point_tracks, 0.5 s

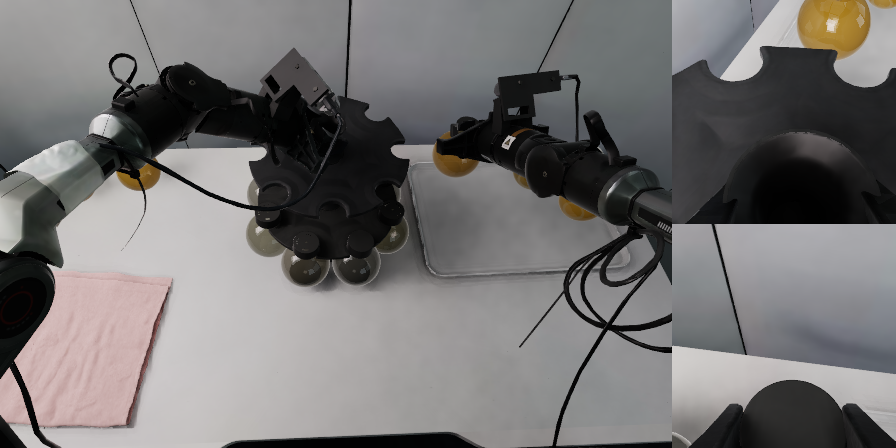R 213 -151 672, -19 -40 90, 98 -16 14, 41. L -8 -128 604, 71 1 71, 48 73 -48, 38. Camera 687, 2 -55 -84
0: (512.4, 146.4, 0.564)
1: (451.7, 131.5, 0.668)
2: (487.4, 126.7, 0.676)
10: (260.5, 119.5, 0.519)
11: (340.1, 147.8, 0.590)
12: (321.0, 122.3, 0.618)

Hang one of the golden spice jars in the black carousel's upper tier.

0: (499.5, 152.8, 0.525)
1: (433.5, 138.7, 0.627)
2: (467.0, 131.4, 0.637)
10: (260.5, 119.6, 0.519)
11: (339.7, 147.2, 0.591)
12: (321.3, 122.8, 0.618)
